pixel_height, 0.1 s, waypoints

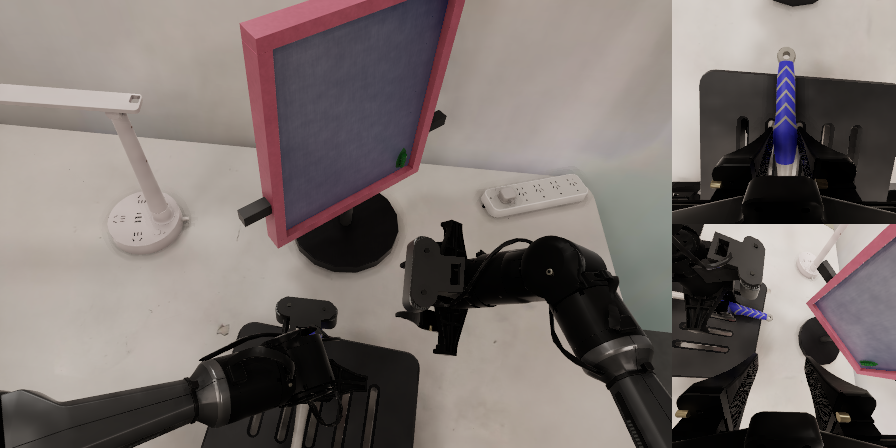R 123 556 293, -52 79 32, 12 -30 95, 60. L -12 683 212, 4 97 26, 99 -1 -10, 29. Camera 805, 4 81 58, 100 -4 0

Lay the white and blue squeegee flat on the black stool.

R409290249500500500501 L308379120500497499531
